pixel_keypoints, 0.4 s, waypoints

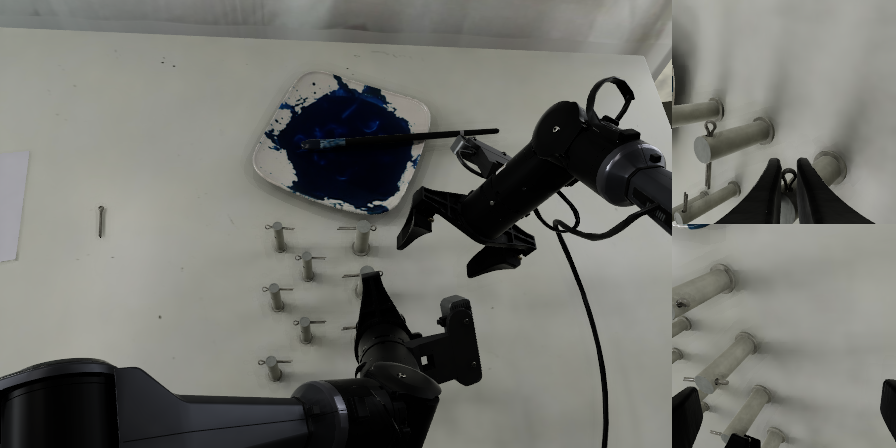R 132 35 702, -46 54 70, 88 36 31, 99. L 56 124 673, 3 -13 99, 19 97 12, 7. Camera 716, 2 -49 -87

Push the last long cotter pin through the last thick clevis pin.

R668460500562516499642566501 L551709500549674501543631499
